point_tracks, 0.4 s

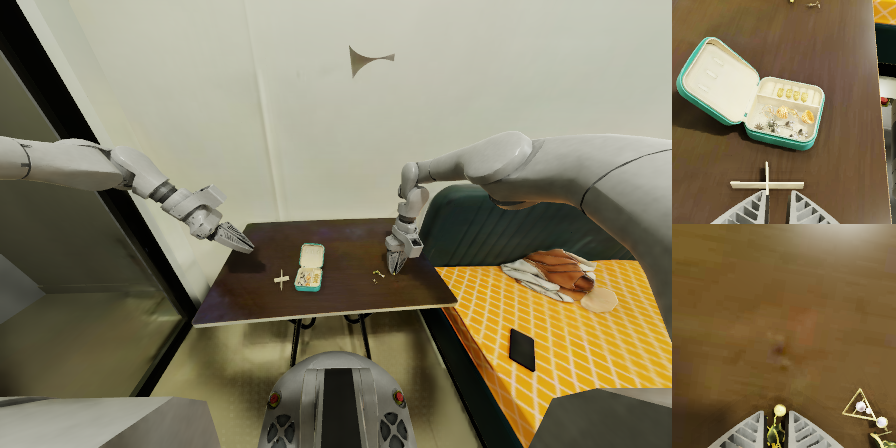R 238 190 774, -3 85 52, -98 8 -18, 10. L -284 77 608, 59 62 52, 19 52 -83, 10. Base. Camera 580, 1 -85 -52
0: (399.6, 247.1, 0.711)
1: (397.1, 269.6, 0.776)
2: (390.3, 270.5, 0.771)
10: (213.7, 224.9, 0.546)
11: (247.2, 250.7, 0.595)
12: (249.1, 244.8, 0.621)
base: (0.000, 0.000, 0.000)

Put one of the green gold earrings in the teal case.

0: (400.8, 240.3, 0.694)
1: (397.7, 264.0, 0.758)
2: (391.8, 264.8, 0.754)
